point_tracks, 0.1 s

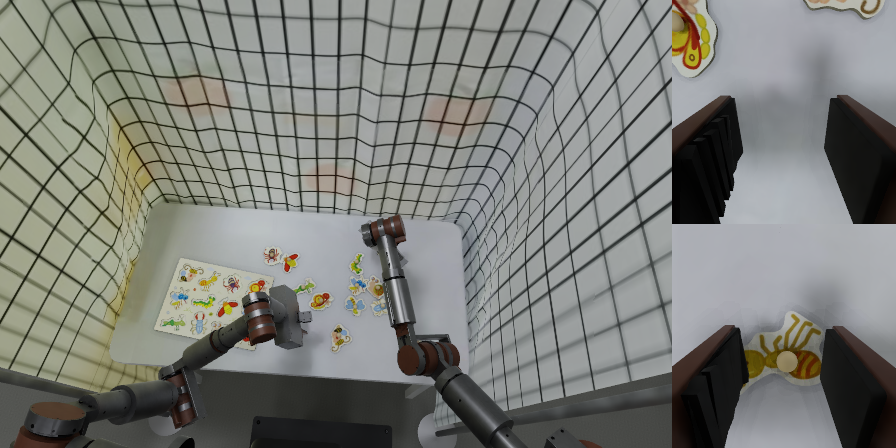R 166 82 1377, 31 20 93, 61 71 -35, 34. L -97 276 1245, 28 38 88, 17 88 -44, 37. Camera 1311, 1 -45 -89
0: (382.4, 245.2, 1.265)
1: (385.3, 244.7, 1.386)
2: (396.9, 257.8, 1.367)
10: (283.6, 316.0, 1.140)
11: (301.8, 335.3, 1.233)
12: (299.1, 315.0, 1.258)

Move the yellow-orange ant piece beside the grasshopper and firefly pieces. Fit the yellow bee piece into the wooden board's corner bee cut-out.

0: (382.2, 246.2, 1.276)
1: (385.8, 246.5, 1.395)
2: (395.8, 257.9, 1.379)
10: (305.1, 317.1, 1.136)
11: (321.2, 337.5, 1.227)
12: (319.7, 316.8, 1.253)
